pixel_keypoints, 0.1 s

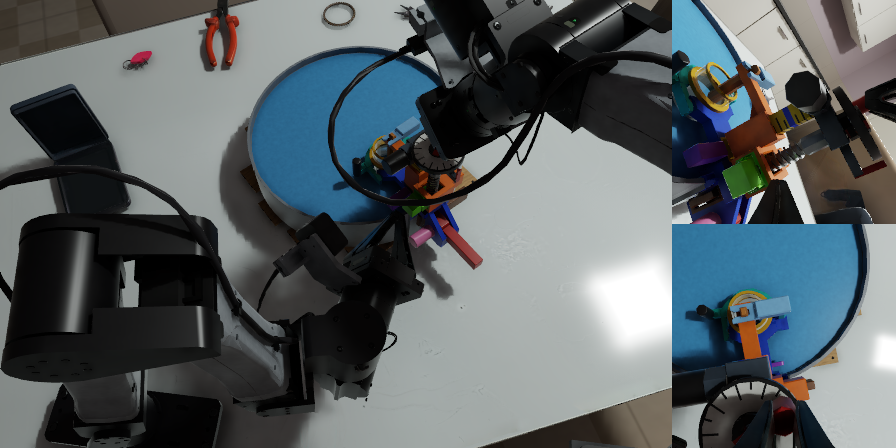R 121 -106 643, -14 2 99, 89 -44 14, 12. L 65 -1 675, 32 -83 46, 46 -29 -84, 0. Camera 737, -7 -47 -88

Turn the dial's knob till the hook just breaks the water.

R673339482613383485633368485 L526643500563495500553503500
